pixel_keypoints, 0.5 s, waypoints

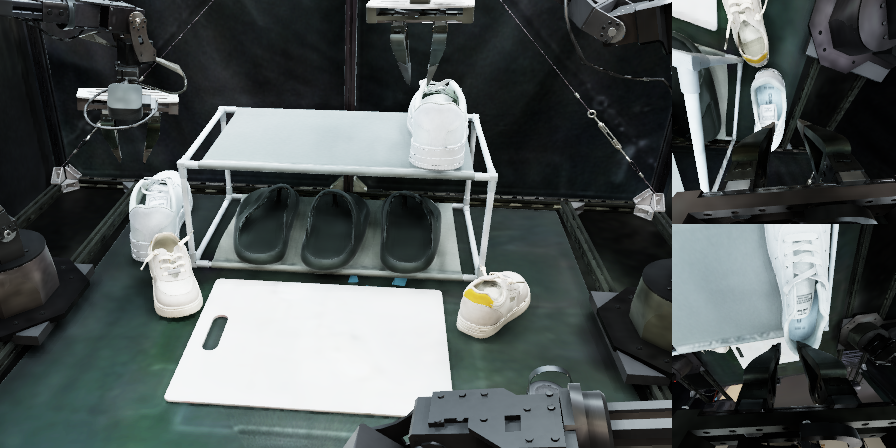R 123 -215 956, 3 88 47, 98 6 -18, 24. L -336 -110 1062, -13 89 45, -96 1 -28, 34. Camera 582, 1 -88 -48

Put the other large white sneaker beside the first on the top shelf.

R582141493564266494597265493 L297295500279400499316401501
